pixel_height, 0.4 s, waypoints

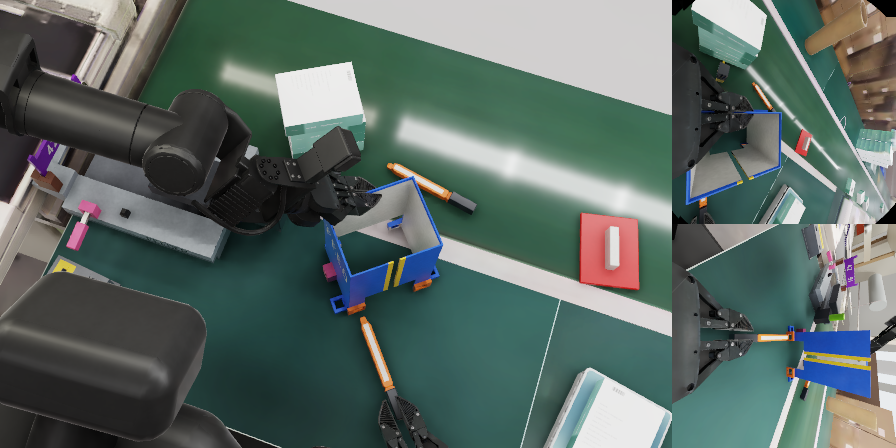R 95 1168 118, -29 52 80, 94 0 34, 16. L 50 1010 404, 67 71 24, 34 0 -94, 4. Camera 1200, 0 94 34, 100 0 0

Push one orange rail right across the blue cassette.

R395402028500501500484 L370198187499502500496
